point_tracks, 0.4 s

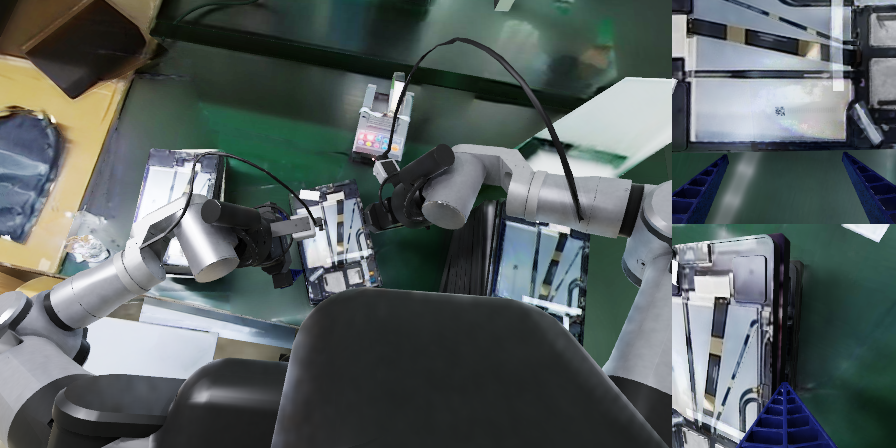R 78 4 834, -40 16 90, 89 -18 42, 0. L -87 49 821, 44 11 89, 23 95 -23, 103. Camera 895, 0 -24 -97
0: (402.8, 215.9, 0.726)
1: (368.1, 226.8, 0.830)
2: (375.9, 225.1, 0.838)
10: (260.6, 243.5, 0.714)
11: (301.4, 275.3, 0.807)
12: (289.4, 219.7, 0.835)

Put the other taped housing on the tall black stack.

0: (407.2, 215.3, 0.683)
1: (368.4, 226.4, 0.785)
2: (376.5, 224.8, 0.794)
10: (268.1, 238.6, 0.674)
11: (312.0, 272.6, 0.764)
12: (300.5, 213.7, 0.792)
